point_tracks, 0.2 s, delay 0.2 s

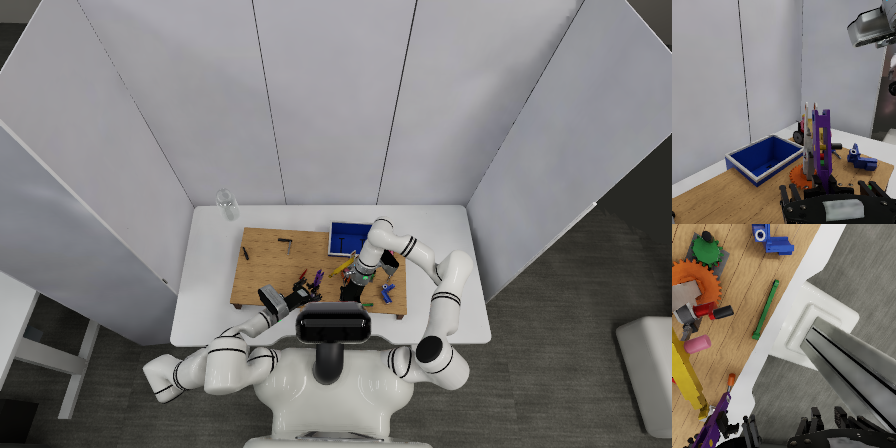R 30 265 1247, -29 77 57, 47 63 -61, 21. L -72 212 1346, 71 -41 57, 67 65 -37, 10. Camera 1510, 2 -48 -87
0: (357.7, 282.5, 1.178)
1: (342.3, 303.6, 1.259)
2: (348.7, 313.7, 1.234)
10: (287.1, 305.1, 1.277)
11: (317.7, 289.7, 1.340)
12: (312.1, 283.5, 1.352)

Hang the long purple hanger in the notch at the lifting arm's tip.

0: (357.7, 282.5, 1.178)
1: (342.4, 303.6, 1.259)
2: (348.8, 313.7, 1.234)
10: (292.0, 305.7, 1.279)
11: (322.1, 288.0, 1.335)
12: (318.3, 283.7, 1.342)
